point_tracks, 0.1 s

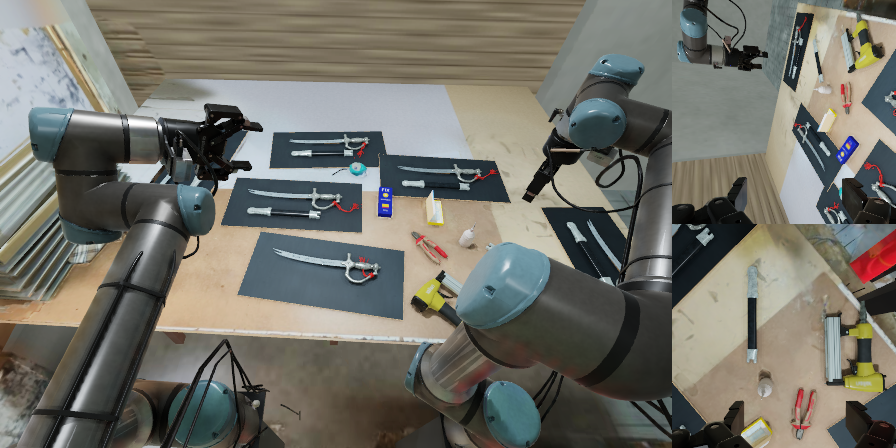R 498 -84 826, -2 63 78, -68 56 -47, 87. L -159 -151 643, 78 -9 62, -38 73 57, 82. Camera 956, 2 -63 -78
0: (560.1, 152.9, 0.732)
1: (541.6, 180.2, 0.851)
2: (525.0, 202.1, 0.800)
10: (190.3, 143.0, 0.568)
11: (249.0, 168.4, 0.672)
12: (261.2, 123.7, 0.614)

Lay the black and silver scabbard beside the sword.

0: (560.8, 154.4, 0.738)
1: (542.5, 181.0, 0.857)
2: (525.9, 203.0, 0.807)
10: (190.3, 142.9, 0.568)
11: (248.9, 168.5, 0.672)
12: (261.3, 123.5, 0.614)
